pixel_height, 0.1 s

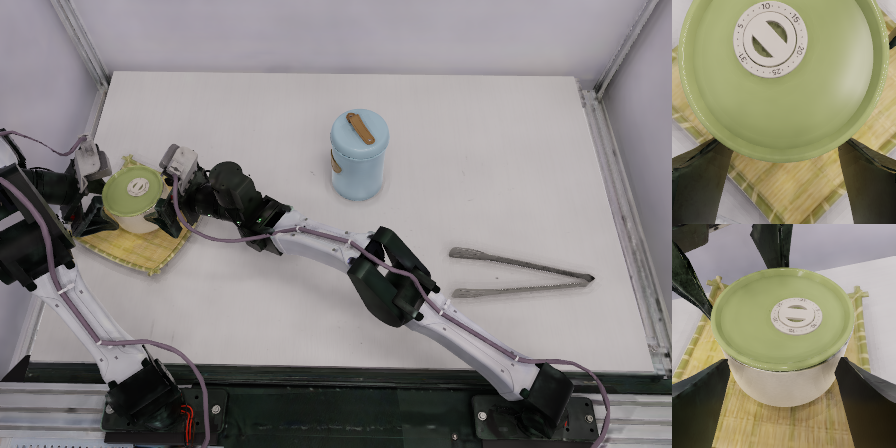R -335 854 549, -95 7 30, 30 0 95, 78. L -432 871 545, 71 63 31, 37 4 -93, 76. Camera 945, 0 87 50, 100 0 0

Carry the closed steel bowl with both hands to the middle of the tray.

R153214079501492502509 L120214064493502491511
